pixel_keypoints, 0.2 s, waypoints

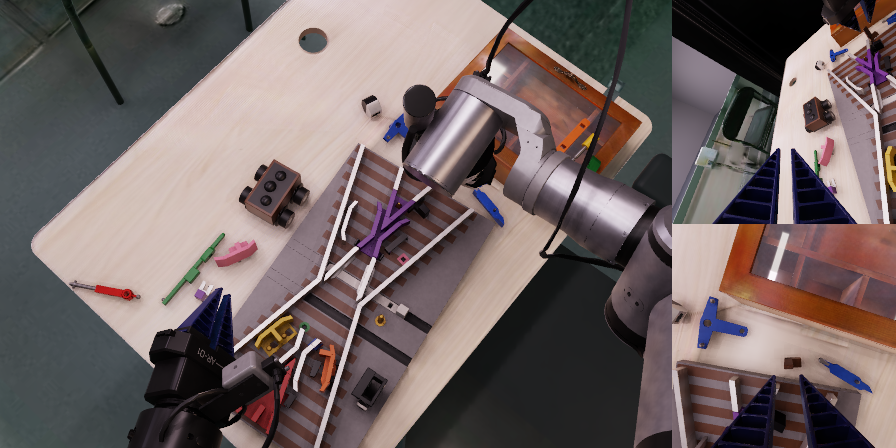R 164 -80 1051, 12 -1 99, 93 35 -11, 26. L -132 86 832, 21 -78 59, 57 59 57, 12. Camera 1024, 0 -34 -94

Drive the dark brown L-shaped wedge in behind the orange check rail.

R615410511599414510625428510 L353751500397623502377598499
